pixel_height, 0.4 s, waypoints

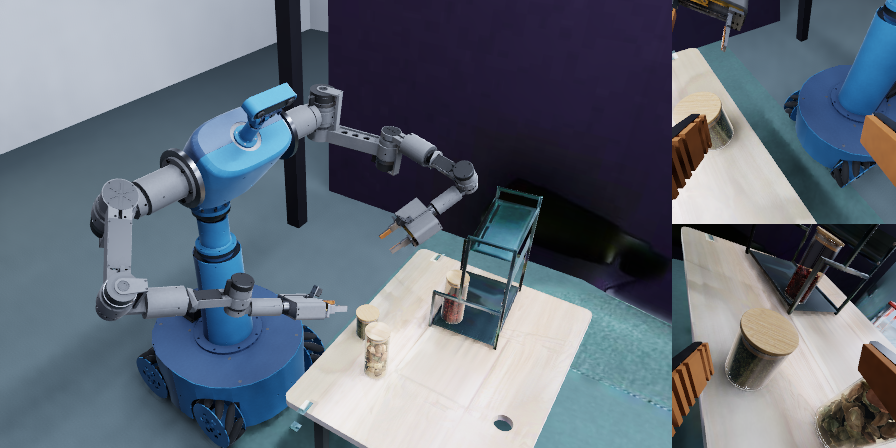R 1 1105 1213, 89 30 35, 46 -44 -77, 68. L 158 1033 1413, -81 50 -31, -36 0 93, 68. Base. Camera 1249, 0 56 83, 100 0 0

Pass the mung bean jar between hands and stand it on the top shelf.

R347304121546549510500 L386244212500500500500 B500500500
